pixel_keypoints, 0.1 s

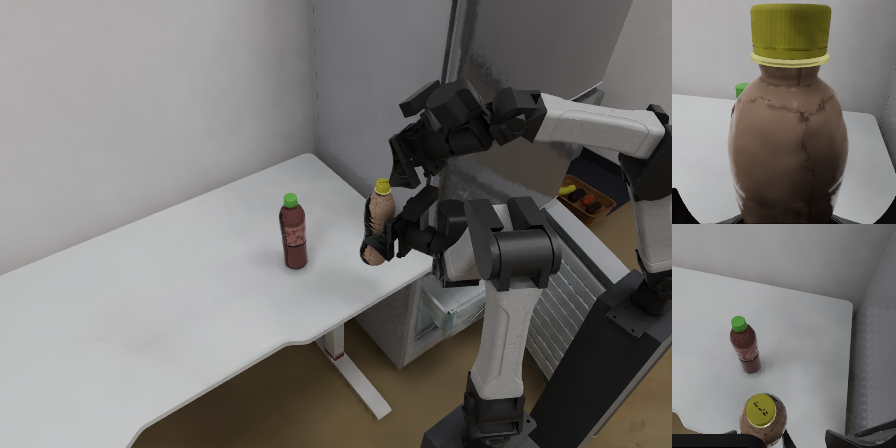R 135 -98 944, -63 6 77, 63 -55 55, 74. L 89 25 1064, -78 -33 53, 62 -52 59, 52. Camera 913, -1 -73 -68

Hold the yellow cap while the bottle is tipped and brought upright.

R606421514544452514571417513 L588546500545511489536523511
